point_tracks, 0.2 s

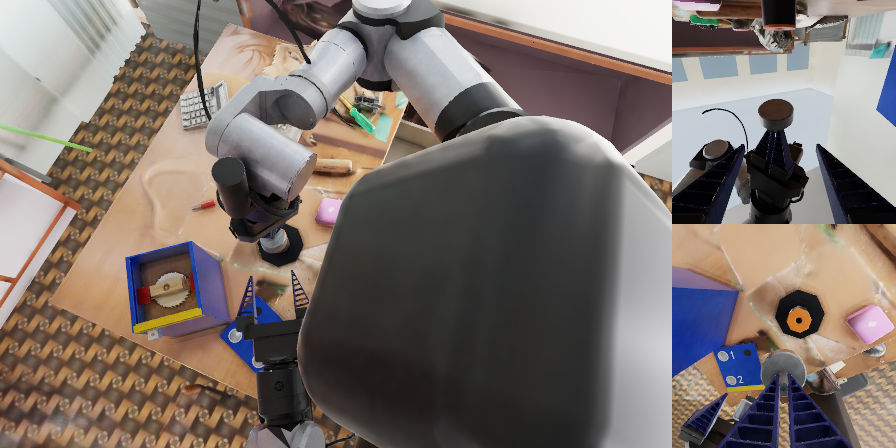R -122 16 713, -16 31 94, 78 -54 32, 10. L -118 101 709, -14 -94 32, -99 13 -5, 75. Camera 889, 0 -32 -95
0: (271.1, 210.3, 0.600)
1: (264.3, 236.9, 0.708)
2: (277.5, 228.1, 0.717)
10: (278.4, 345.3, 0.671)
11: (247.1, 281.9, 0.706)
12: (297.7, 274.9, 0.711)

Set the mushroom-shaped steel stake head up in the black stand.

0: (268.8, 211.8, 0.596)
1: (264.5, 237.3, 0.705)
2: (273.5, 231.4, 0.711)
10: (278.4, 345.3, 0.671)
11: (247.0, 281.9, 0.706)
12: (297.7, 274.8, 0.711)
